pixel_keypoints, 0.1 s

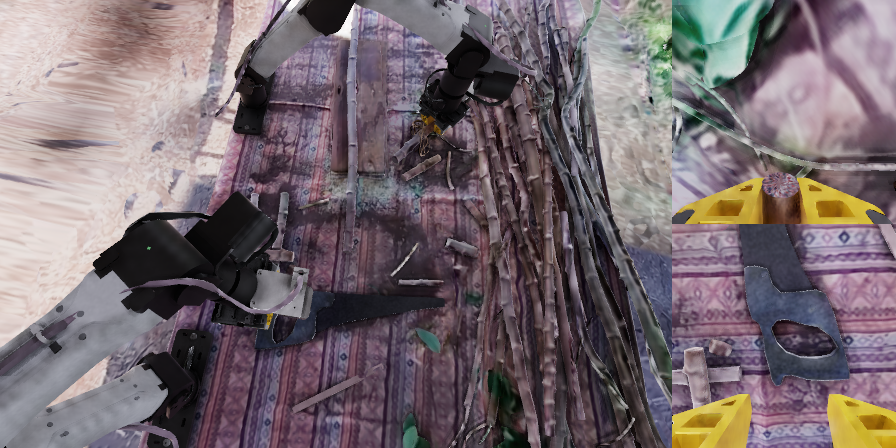R -107 119 556, 29 38 88, -14 92 -36, 38. L 232 -236 827, -1 28 96, 69 69 -20, 14. Camera 729, 0 -36 -93

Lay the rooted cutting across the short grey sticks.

R391630445443619454437683447 L620285455610342461603335460
